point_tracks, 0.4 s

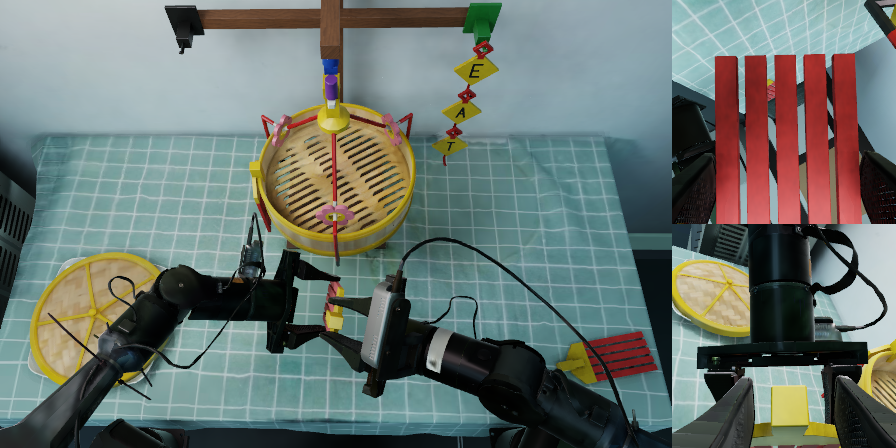R -1 120 630, -84 -20 51, 20 -98 -4, 39. L -16 117 734, 84 14 52, 19 -98 -5, 70. Camera 949, -1 -41 -91
0: (424.0, 350.8, 0.569)
1: (330.5, 342.6, 0.631)
2: (340.0, 296.9, 0.628)
10: (248.3, 298.8, 0.672)
11: (330.7, 273.6, 0.732)
12: (319.2, 333.6, 0.737)

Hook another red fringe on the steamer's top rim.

0: (424.0, 351.1, 0.569)
1: (333.5, 330.5, 0.632)
2: (337.5, 310.7, 0.631)
10: (248.3, 299.0, 0.672)
11: (330.0, 277.3, 0.732)
12: (319.9, 330.0, 0.736)
